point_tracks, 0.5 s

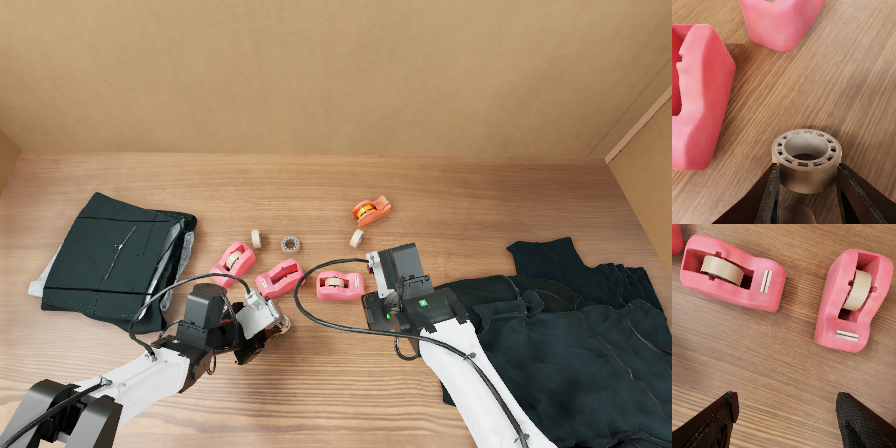R 92 151 789, -13 13 98, 96 -24 16, 57. L -131 208 860, 62 2 79, 51 75 -42, 33. Camera 889, 2 -49 -87
0: (403.7, 309.0, 0.671)
1: (365.5, 310.0, 0.783)
2: (404.1, 298.8, 0.796)
10: (223.2, 337.0, 0.766)
11: (277.9, 337.0, 0.849)
12: (266.2, 314.8, 0.871)

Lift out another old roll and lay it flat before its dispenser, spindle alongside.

0: (403.7, 309.0, 0.672)
1: (365.3, 310.1, 0.783)
2: (404.3, 298.8, 0.796)
10: (222.6, 336.5, 0.766)
11: (277.2, 335.6, 0.850)
12: (266.0, 314.4, 0.871)
